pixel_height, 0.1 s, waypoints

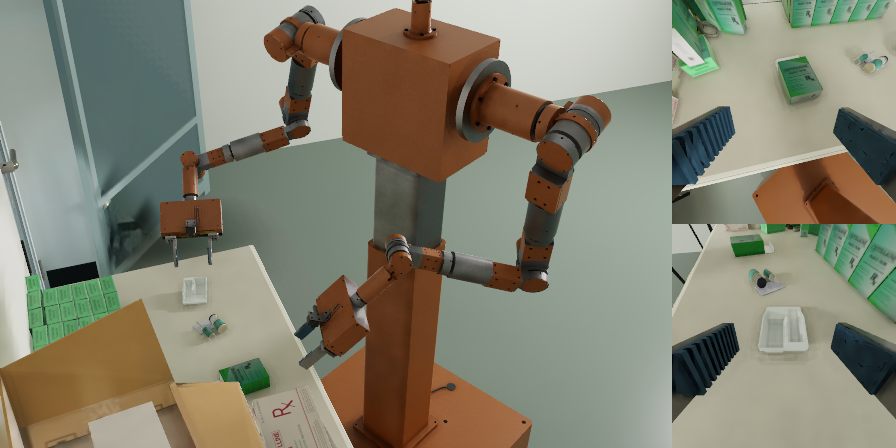R -370 1233 1636, 10 57 -81, -99 -1 -13, 77. L -68 1182 1255, -70 71 -11, -16 1 99, 82. Base. Camera 1303, 0 56 83, 100 0 0

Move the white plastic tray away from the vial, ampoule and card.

R192248100500500500501 L304347122500500501499 B500500500
